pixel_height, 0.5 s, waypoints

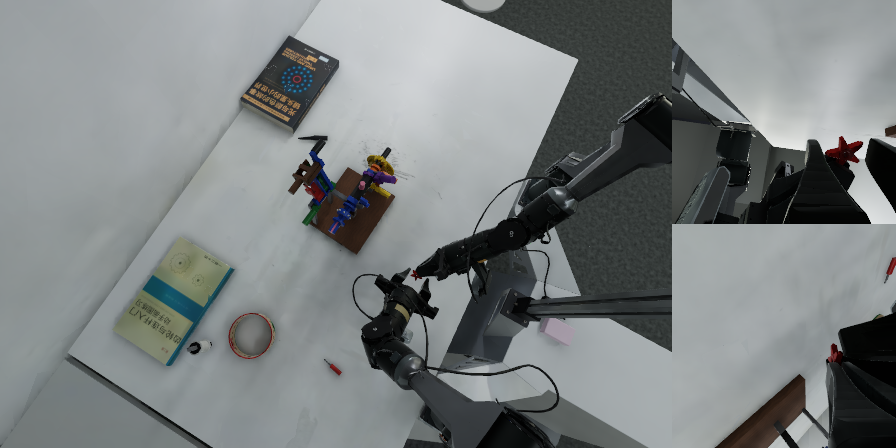R 197 786 97, -65 72 -23, -50 -64 -58, 4. L 183 795 79, 48 65 59, -84 14 53, 39. Camera 876, 0 97 26, 100 0 0

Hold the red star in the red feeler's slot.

R422271091500500500496 L411288104500500500499
